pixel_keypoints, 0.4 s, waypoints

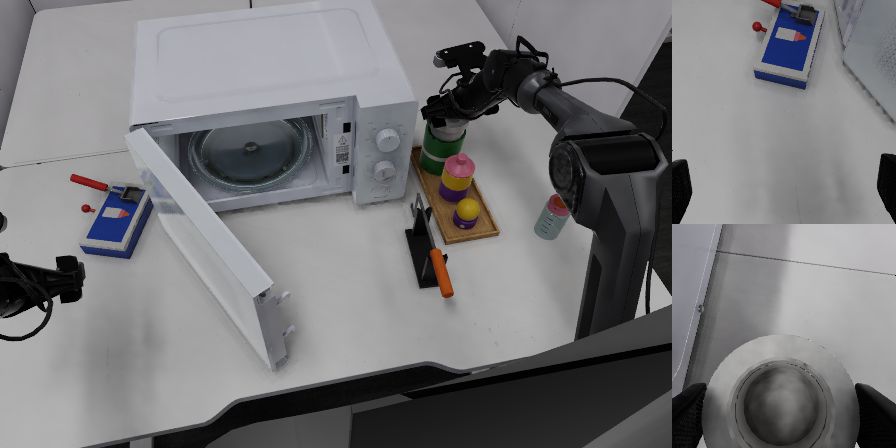R 215 -206 969, -17 7 98, 95 -25 18, 76. L -386 67 667, -9 -8 99, 99 -11 8, 100. Camera 796, 0 -59 -80

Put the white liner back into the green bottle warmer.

R640315515591352514634336512 L149608500251570500152586500
